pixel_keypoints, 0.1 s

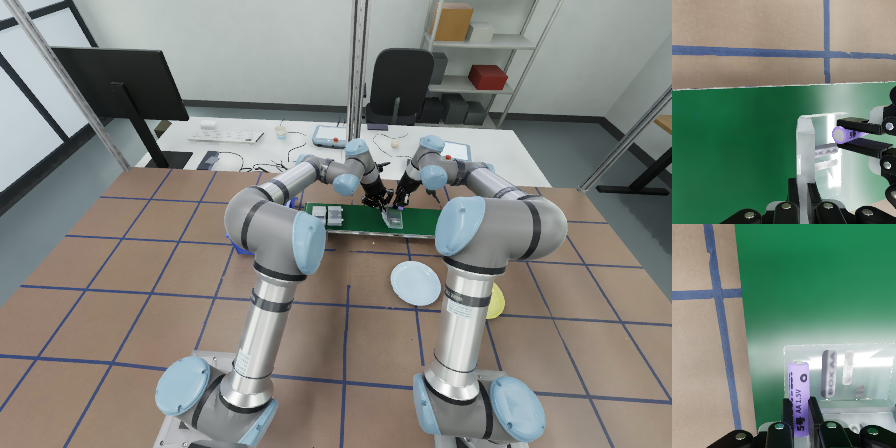R 250 -78 1150, -26 62 74, -8 75 -65, 14. L 191 -62 1121, 41 63 67, 91 -21 -36, 9. Camera 936, 2 -66 -75

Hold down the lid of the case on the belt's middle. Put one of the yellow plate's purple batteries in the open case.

R571441502559470498559475505 L537446500549476502544478498
